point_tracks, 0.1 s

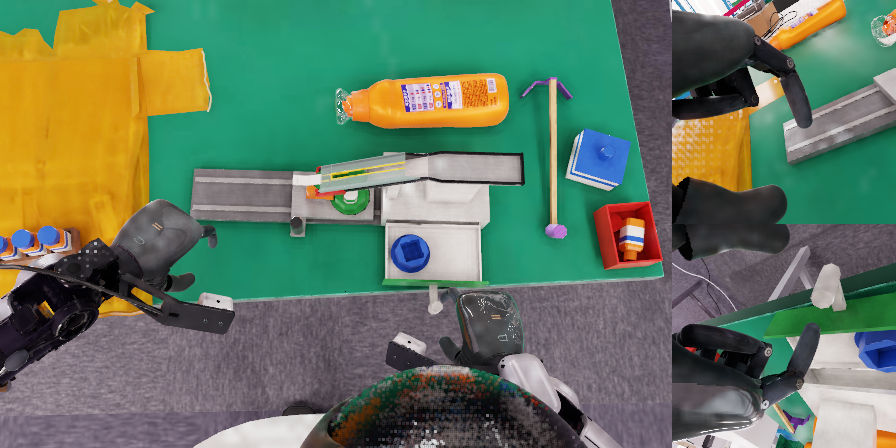R 168 145 908, -26 2 97, 3 -100 3, 53, tips 25 113 132, 35 138 156, 23 95 76, -2 102 77, -25 106 74. L -197 51 866, 16 24 96, -51 85 -12, 46, tips 48 -118 122, 49 -138 149, 20 -97 66, 0 -104 68, -17 -108 66. Camera 985, 0 -24 -97
0: (485.0, 330.8, 0.792)
1: (445.3, 342.9, 0.907)
2: (446.4, 295.1, 0.910)
3: (0.025, 0.113, 0.132)
4: (0.035, 0.138, 0.156)
5: (0.023, 0.095, 0.076)
6: (-0.002, 0.102, 0.077)
7: (-0.025, 0.106, 0.074)
10: (164.7, 241.8, 0.751)
11: (188.4, 278.4, 0.862)
12: (212.7, 239.5, 0.870)
13: (0.048, -0.118, 0.122)
14: (0.049, -0.138, 0.149)
15: (0.020, -0.097, 0.066)
16: (0.000, -0.104, 0.068)
17: (-0.017, -0.108, 0.066)

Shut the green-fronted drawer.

0: (481.0, 324.7, 0.802)
1: (442.3, 332.0, 0.917)
2: (443.1, 295.7, 0.919)
3: (0.026, 0.118, 0.125)
4: (0.035, 0.134, 0.155)
10: (164.8, 241.8, 0.751)
11: (187.9, 279.5, 0.861)
12: (213.6, 238.5, 0.870)
13: (0.048, -0.119, 0.121)
